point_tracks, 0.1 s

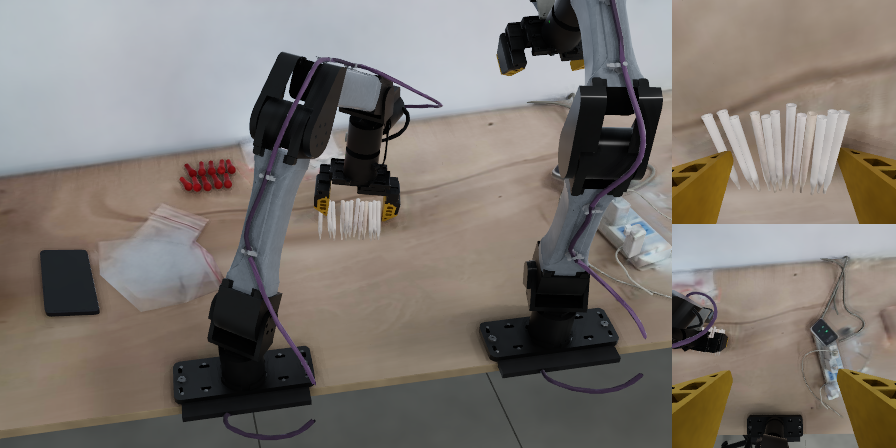R 315 -242 1295, -8 36 93, 99 -10 12, 93. L 33 -23 1486, -8 76 64, 100 9 2, 91. Camera 972, 0 -76 -65
0: (569.0, 18.9, 1.183)
1: (507.0, 68.0, 1.288)
2: (578.0, 62.0, 1.302)
10: (362.3, 155.3, 1.409)
11: (386.7, 214.0, 1.487)
12: (323.5, 208.1, 1.485)

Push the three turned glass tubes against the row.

0: (569.0, 19.0, 1.183)
1: (507.0, 68.0, 1.288)
2: (578.0, 62.0, 1.302)
10: (349.1, 154.5, 1.404)
11: (370.5, 214.7, 1.484)
12: (306.4, 205.6, 1.477)
